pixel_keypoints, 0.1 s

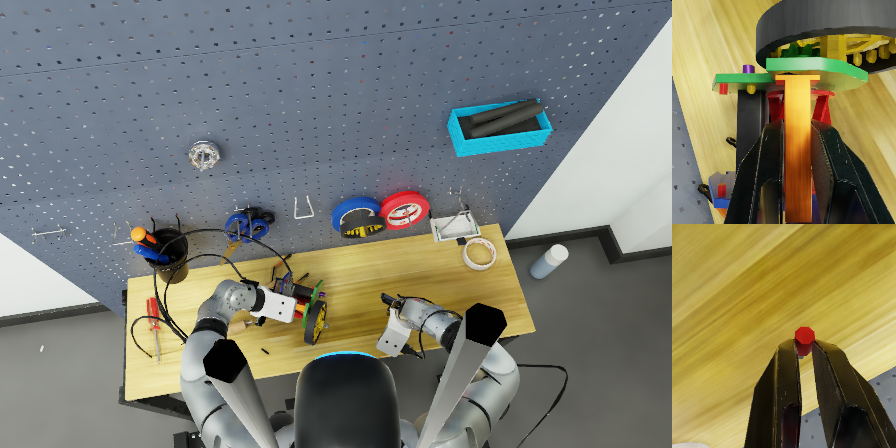R 130 202 1086, -16 18 97, -89 -45 -6, 9. L -94 180 1053, 65 23 72, -25 97 -8, 13. Camera 1128, 1 -43 -90

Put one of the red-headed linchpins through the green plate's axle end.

R569627485551635482544627482 L416611500456626500459613499
